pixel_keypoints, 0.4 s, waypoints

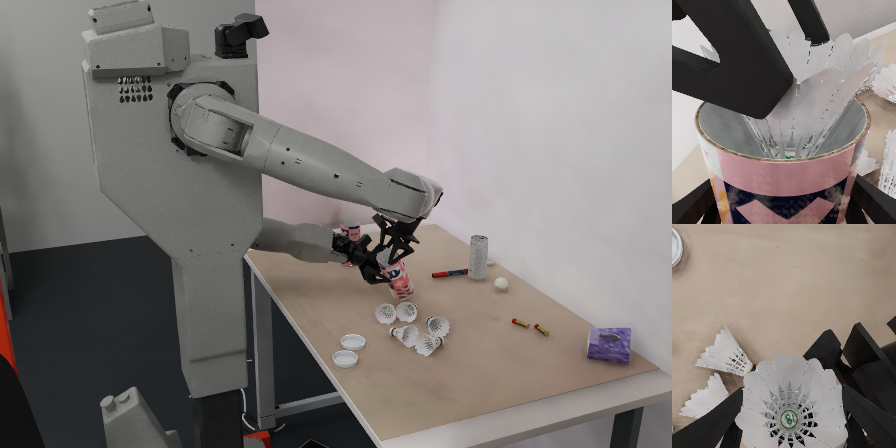R 147 90 1990, -50 82 27, -37 -49 79, 57. L 171 140 2037, 70 29 -65, -64 66 -40, 67. Camera 941, 0 -94 -34

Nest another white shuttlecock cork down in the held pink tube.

R573491488554554486545528495 L528551500549584501565558499
